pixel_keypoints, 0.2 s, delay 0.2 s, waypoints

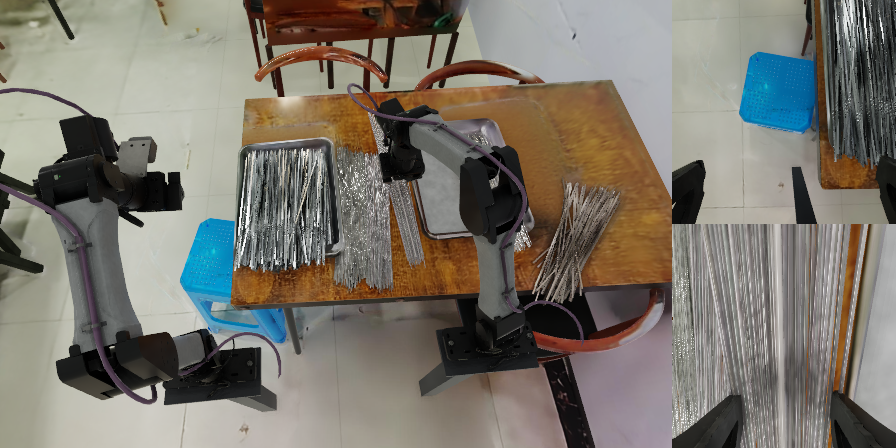R 161 -117 1043, 4 36 93, 99 -12 1, 45. L -343 -54 760, -1 -1 100, 100 -6 1, 90. Camera 956, -2 -48 -88

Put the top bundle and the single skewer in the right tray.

R590354481575388487583386487 L288450500
